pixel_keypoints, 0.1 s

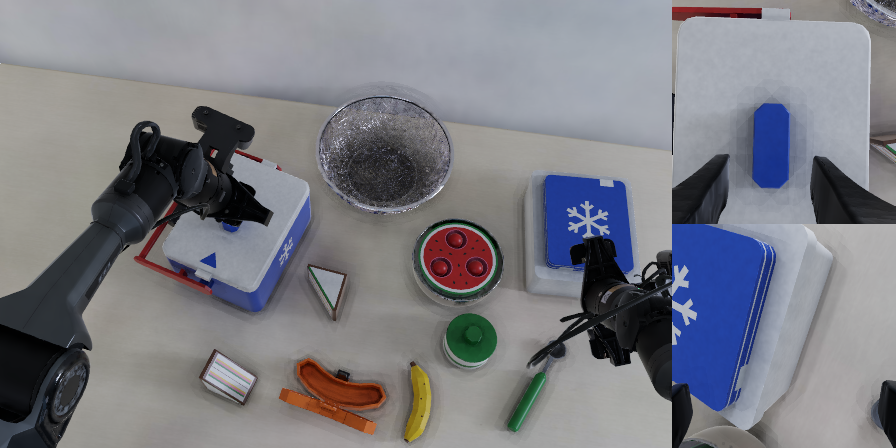R 346 94 916, 8 -4 100, 20 98 2, 100. L -146 -29 913, 15 15 98, 90 39 -19, 45. Camera 963, 0 -46 -89

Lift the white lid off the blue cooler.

R783603518751522516756651515 L363443501416484500371455501
